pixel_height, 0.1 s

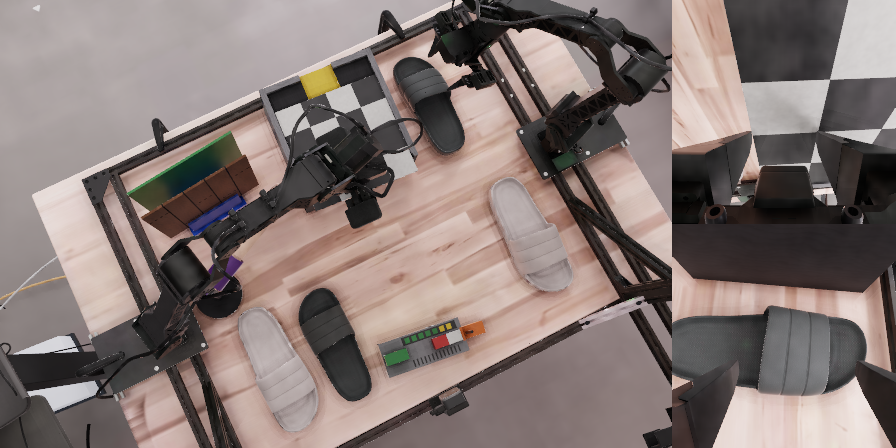R 234 1272 556, -48 84 -24, -46 0 89, 79. L 61 1245 318, 38 90 22, -38 -6 92, 54. Camera 1386, 1 98 18, 100 -1 0

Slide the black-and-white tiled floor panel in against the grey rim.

R443071115500500500501 L359175141500500500501
